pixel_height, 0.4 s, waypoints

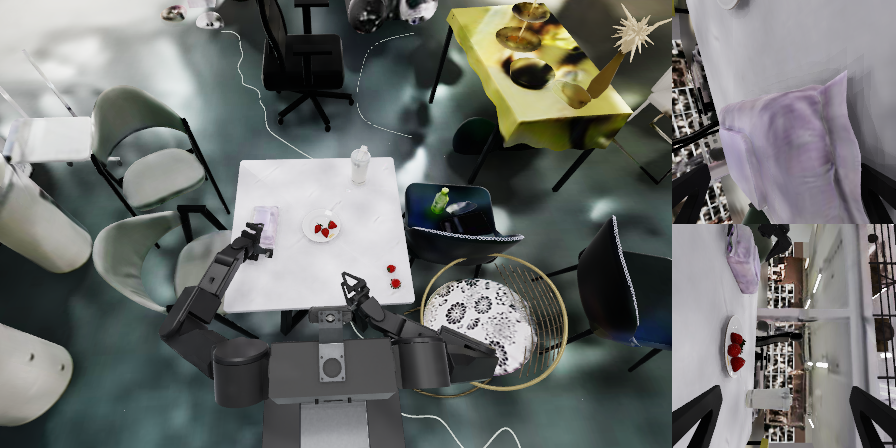R 36 1174 488, -63 -1 78, 0 -100 -1, 89. L -290 1256 704, 32 59 74, -21 81 -55, 99. Camera 1307, 1 85 52, 100 -1 0

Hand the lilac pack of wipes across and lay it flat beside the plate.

R345280132500500500501 L251242078492500505501
